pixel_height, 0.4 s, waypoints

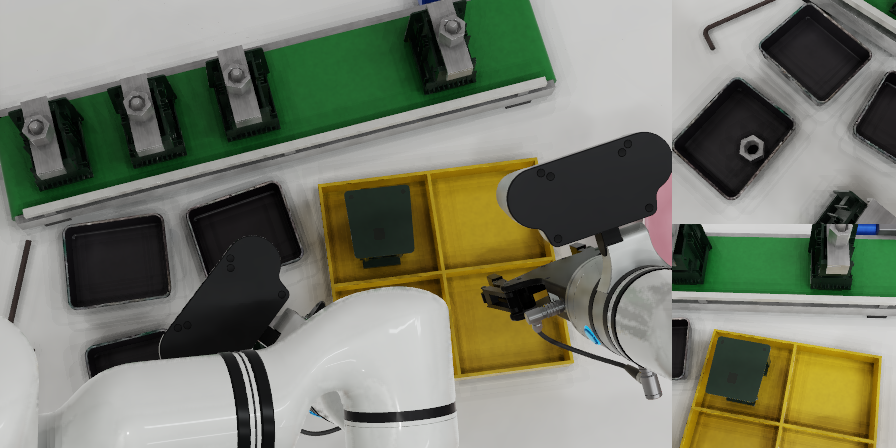R 155 813 164, -11 94 31, 94 0 35, 61. L -40 870 108, -22 96 17, 60 0 80, 32. Camera 950, 0 97 24, 100 0 0

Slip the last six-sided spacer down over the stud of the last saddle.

R541272138500500500501 L286356086500501500501
